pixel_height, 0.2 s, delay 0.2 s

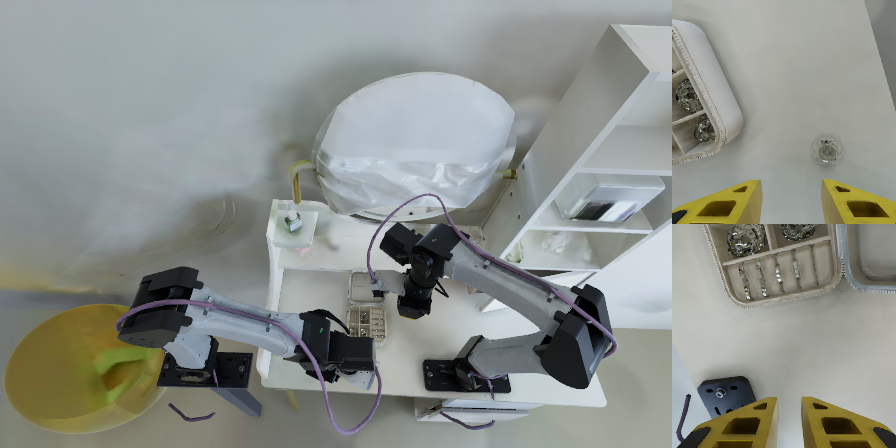R 184 771 304, -6 99 -11, 24 12 96, 11. L 23 832 209, 20 96 19, -39 26 -89, 30. Camera 896, 2 82 57, 100 -3 0

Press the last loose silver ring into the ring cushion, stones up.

R415313133486511504501 L332365052472490497501
